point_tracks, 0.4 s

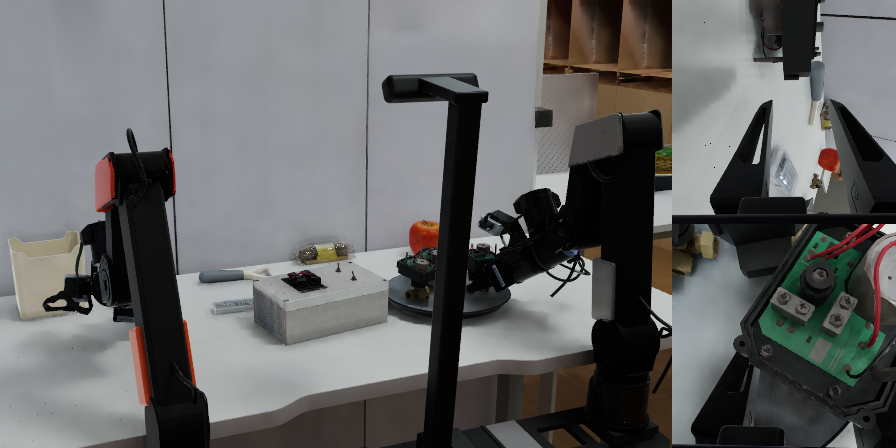R 254 107 1497, -60 39 70, 66 -26 71, 47. L -321 113 1401, 3 12 99, 4 -99 12, 36. Camera 528, 0 -96 -26
0: (528.9, 259.4, 1.413)
1: (467.9, 289.7, 1.473)
2: (488.0, 278.1, 1.520)
10: (124.6, 288.8, 1.282)
11: (145.7, 274.9, 1.404)
12: (143.6, 308.6, 1.398)

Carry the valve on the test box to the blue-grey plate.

0: (527.8, 261.8, 1.412)
1: (467.8, 292.1, 1.474)
2: (486.9, 280.6, 1.519)
10: (124.5, 288.7, 1.282)
11: (145.7, 274.6, 1.404)
12: (143.5, 308.7, 1.397)
